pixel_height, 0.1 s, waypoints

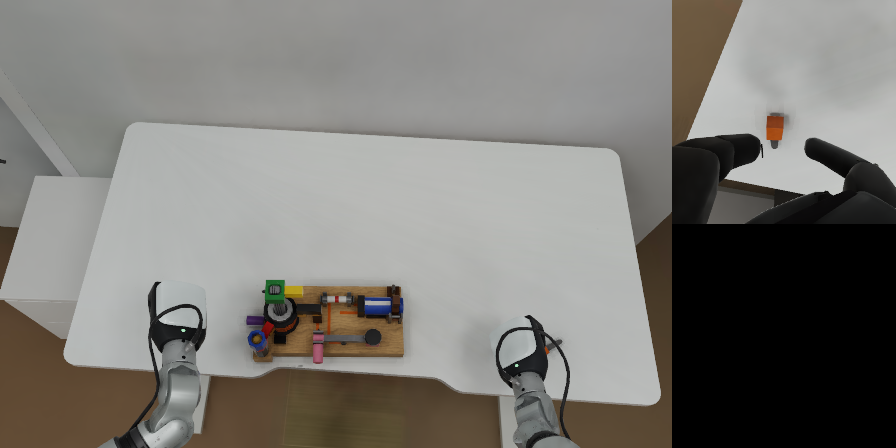R 356 1124 296, 46 85 25, -48 0 88, 33, tips -11 87 192, -12 137 196, -17 98 120, -37 101 116, -58 103 121. L -281 1024 337, -37 86 34, 17 -30 94, 34, tips -6 79 199, -5 128 203, 5 92 124, 26 97 121, 46 101 126. Camera 1193, 0 89 45, 100 0 0

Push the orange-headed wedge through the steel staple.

R533352064502500494507t500500500i500499500 L181315169500500500505t500500500i500500500
